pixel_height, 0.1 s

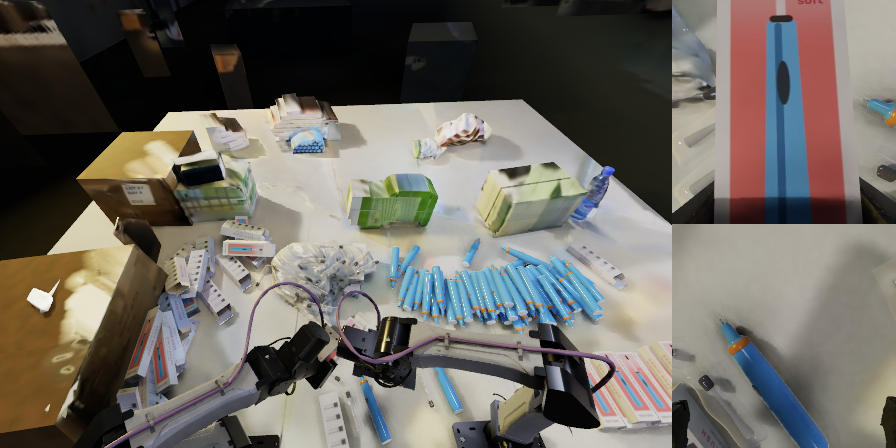R 98 749 237, 5 98 17, 97 -1 -23, 84. L -45 769 274, 38 83 41, 71 2 -71, 49. Camera 882, -2 71 70, 100 2 0

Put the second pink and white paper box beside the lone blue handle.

R382356148492515504501 L327359109499502499495
